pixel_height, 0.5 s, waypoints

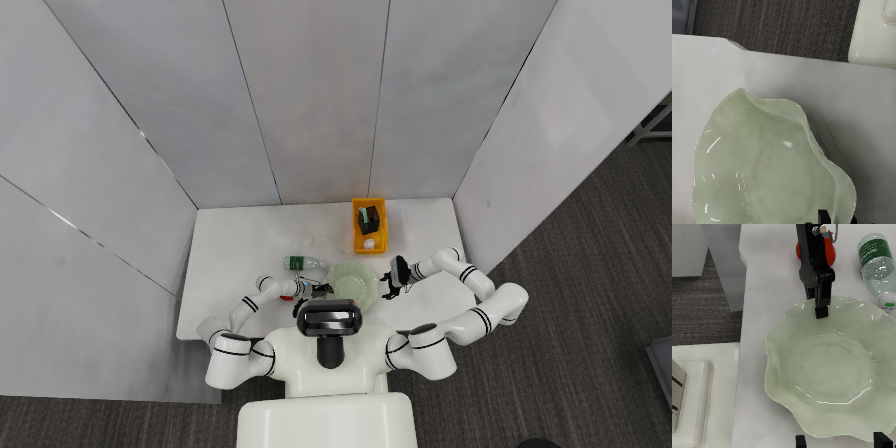R 167 1268 400, -50 87 -1, -3 0 100, 58. L -45 1356 411, 59 79 18, -76 61 -22, 12. Camera 1400, -1 88 47, 100 1 0

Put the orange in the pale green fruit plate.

R385288132500500500501 L329291048500500499523
